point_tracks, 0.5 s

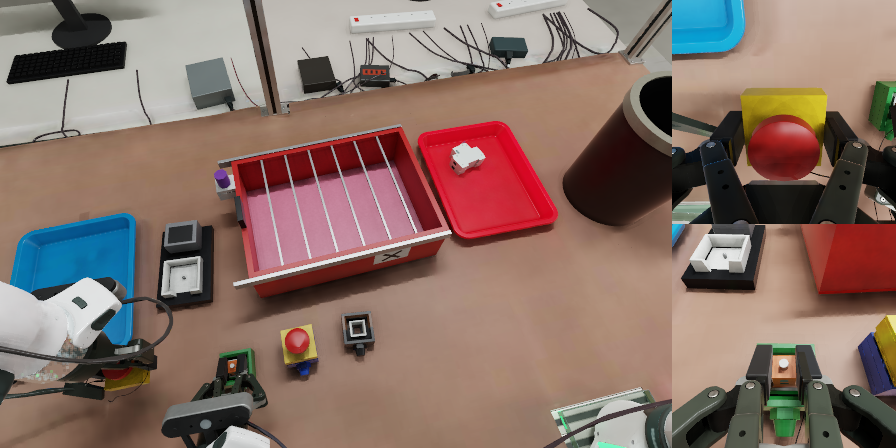R -197 268 693, -15 -43 89, 98 -17 8, 21. L -359 248 629, 0 48 88, 98 -17 9, 63. Camera 790, -1 -48 -88
0: (225.0, 422.3, 0.586)
1: (221.9, 366.9, 0.691)
2: (243.4, 362.6, 0.695)
10: (86.9, 355.7, 0.524)
11: (153.2, 362.3, 0.633)
12: (103.6, 372.1, 0.625)

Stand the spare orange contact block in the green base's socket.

0: (225.8, 422.1, 0.586)
1: (215.8, 368.2, 0.690)
2: (250.0, 361.1, 0.696)
10: (86.9, 355.6, 0.524)
11: (141.3, 364.5, 0.631)
12: (115.8, 369.5, 0.627)
